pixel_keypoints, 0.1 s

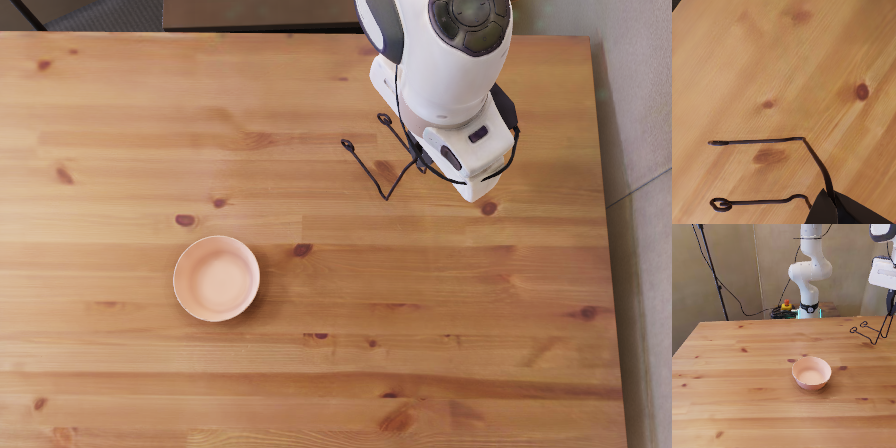R 114 -89 821, 1 24 97, 59 79 -20, 5. Camera 954, -1 -23 -97

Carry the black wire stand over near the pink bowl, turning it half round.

R558339502548383502554403502
